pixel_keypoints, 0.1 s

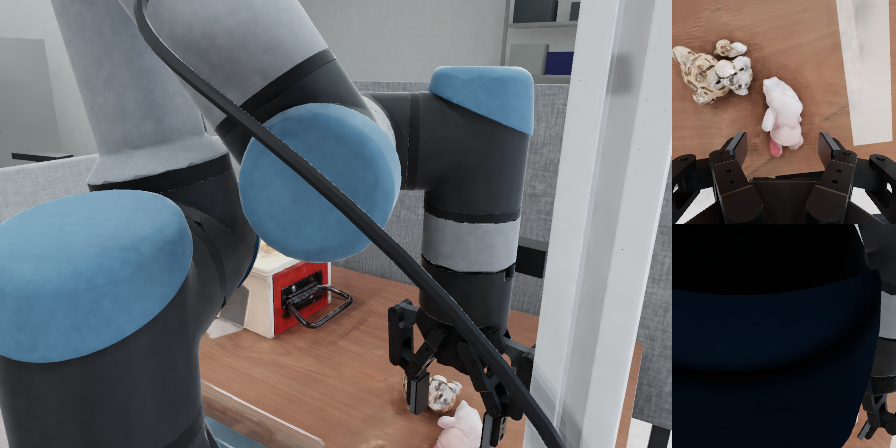R 107 174 466, -1 95 30, 75 20 -63, 63. Camera 354, 0 -96 -30

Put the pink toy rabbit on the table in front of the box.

R635566505585718512667780497
